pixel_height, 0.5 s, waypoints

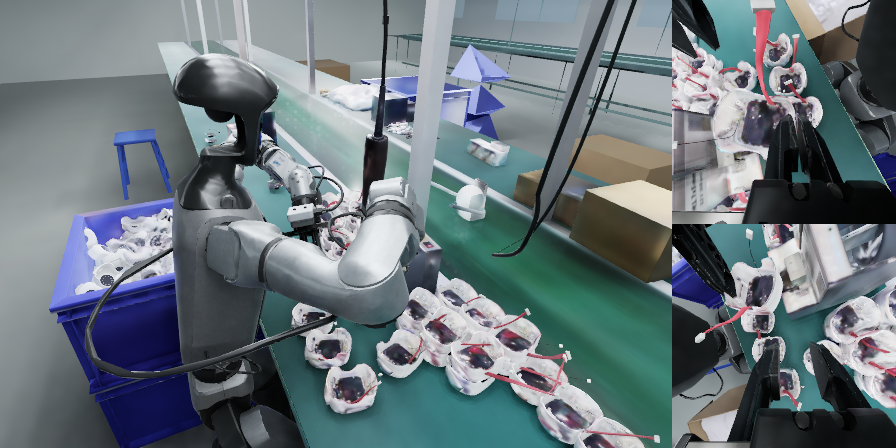R 61 416 545, -16 87 46, 98 17 2, 31. L -43 447 625, 18 72 -67, -98 19 -6, 4. Camera 583, 0 50 87, 100 0 0

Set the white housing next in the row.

R371276167500500500501 L317274129499502500496
